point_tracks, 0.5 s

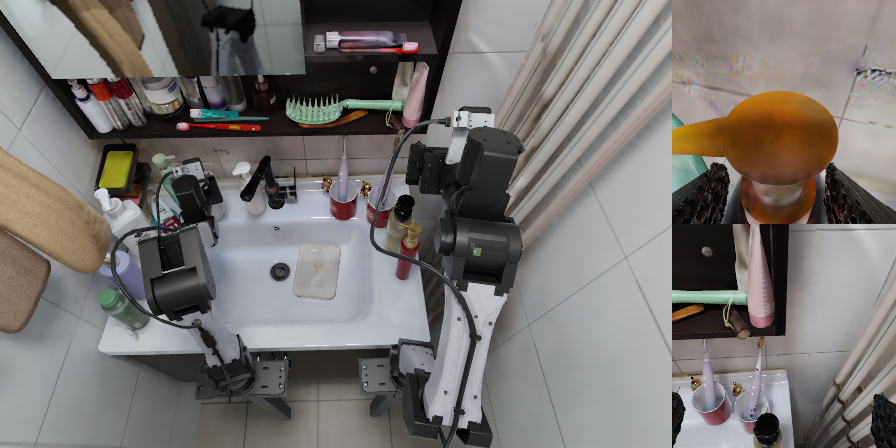R 183 -121 619, 6 -59 80, 100 5 -4, 94. L -367 -121 1020, -26 -60 75, 96 -26 12, 48. Camera 946, -1 -53 -85
0: (462.3, 188.2, 0.523)
1: (412.5, 148.9, 0.621)
2: (482.4, 152.2, 0.617)
10: (199.7, 204.2, 0.929)
11: (213.0, 176.2, 1.024)
12: (187.9, 182.3, 1.016)

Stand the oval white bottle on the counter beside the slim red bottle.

0: (462.3, 188.2, 0.523)
1: (412.5, 148.9, 0.621)
2: (482.5, 152.1, 0.617)
10: (198.8, 202.9, 0.924)
11: (207.3, 176.0, 1.016)
12: (192.5, 179.5, 1.012)
